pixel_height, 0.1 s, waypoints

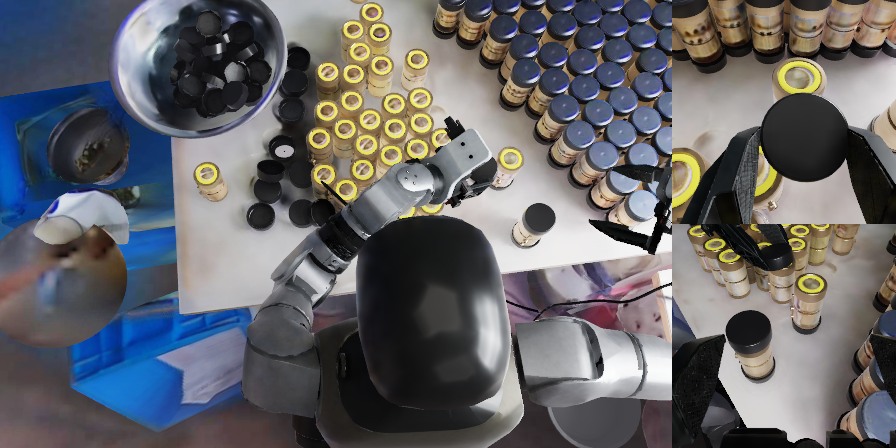R 364 789 278, -79 43 43, 48 1 87, 82. L 207 841 343, 76 53 38, 46 -2 -89, 42. Camera 949, -1 96 29, 100 1 0

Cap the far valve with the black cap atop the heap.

R609197160500501500501 L495162107501502499490
